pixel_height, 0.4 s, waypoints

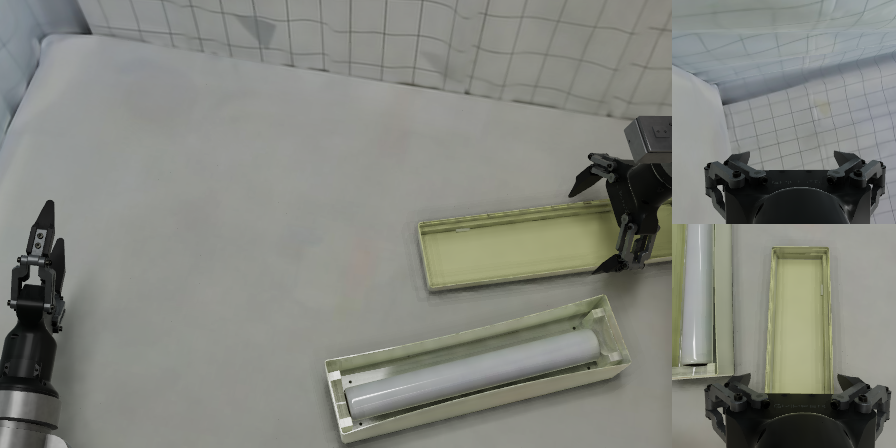R 299 943 392, -32 94 -6, -15 1 99, 102. L -291 793 346, 4 0 100, 20 -98 -1, 101. Camera 990, 0 92 40, 100 0 0

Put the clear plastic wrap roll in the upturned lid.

R562252090500501502470 L055220198500500500501
